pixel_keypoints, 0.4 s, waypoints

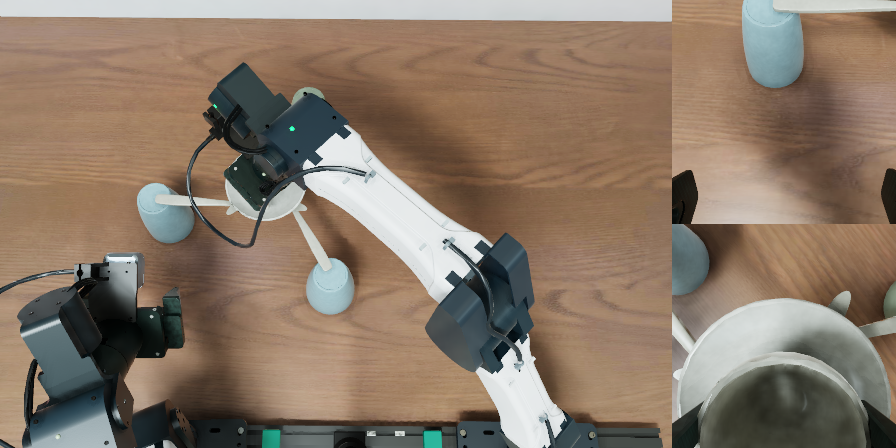R -103 -71 805, -28 7 96, 70 -67 25, 64. L -255 95 744, -1 -40 92, 100 0 1, 89. Camera 899, 1 -34 -94

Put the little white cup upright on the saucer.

R442399495407448497446396494 L274691500350608500263609500
